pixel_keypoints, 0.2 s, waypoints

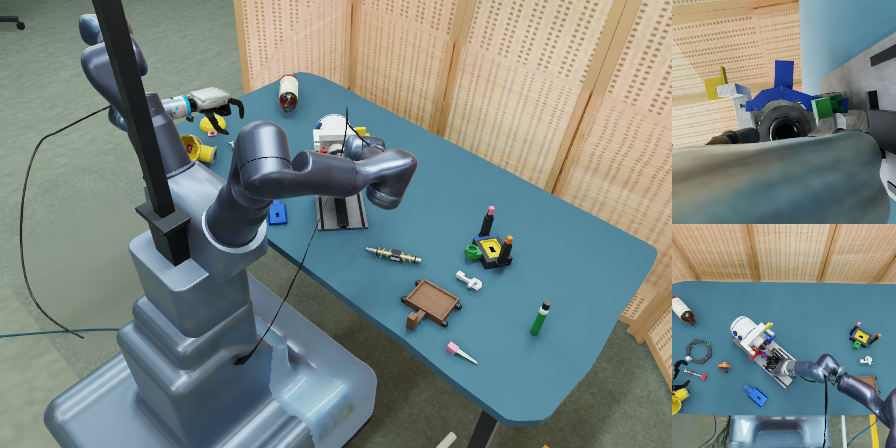R 5 -161 1474, 18 -65 74, -19 72 67, 46, tips -12 87 126, -27 124 149, -30 77 98, -43 78 81, -58 81 72. L -295 -287 1551, 56 63 53, 57 -76 31, 59, tips -2 83 129, 14 129 150, 17 78 90, 32 83 76, 51 85 69. Camera 994, 1 -72 -69

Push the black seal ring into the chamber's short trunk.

R495453500504405507500421494t502506490i500487497r500500500 L370304500408336501389368499t500500500i500499500
